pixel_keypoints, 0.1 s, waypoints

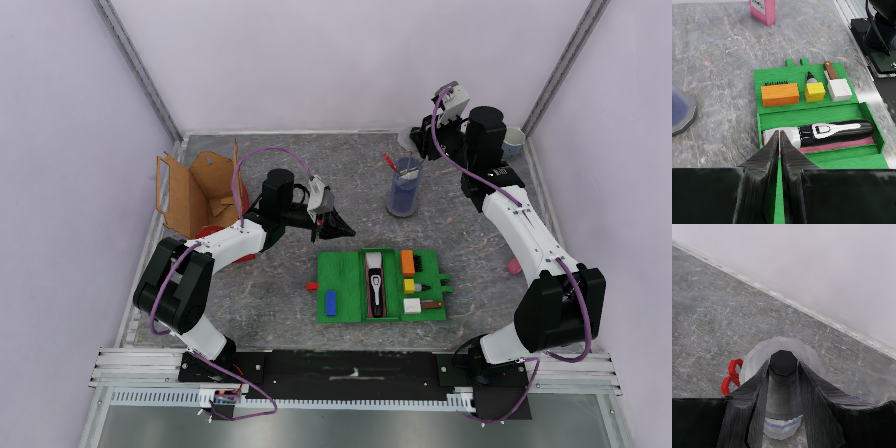R 185 -207 865, -51 -62 60, 85 -46 24, 23. L 35 18 901, 99 16 2, -13 85 -51, 0. Camera 970, -4 -50 -87

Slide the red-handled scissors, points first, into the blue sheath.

R618406500578367504585361497 L465499500514517500515506500
